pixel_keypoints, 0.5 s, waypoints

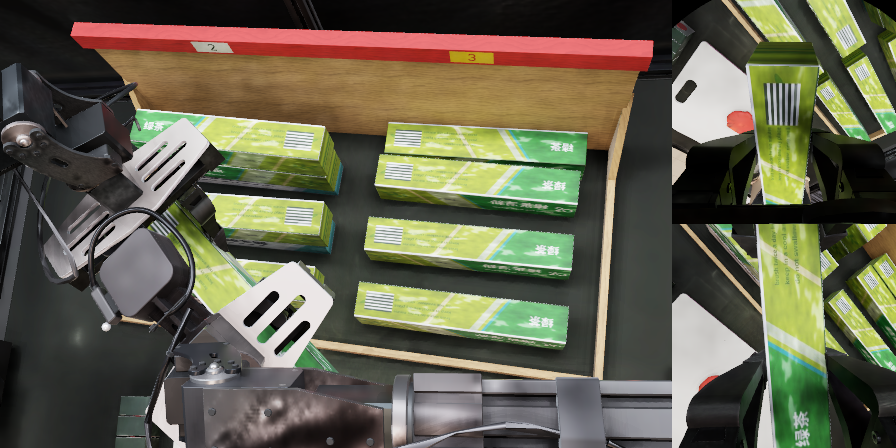R -63 85 622, 1 -10 100, 70 -71 -8, 34. L -118 30 654, 36 44 82, 72 -69 6, 33. Camera 850, -21 -29 -93

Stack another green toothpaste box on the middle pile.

R406717500394701501456606499 L282452499382524499346577500
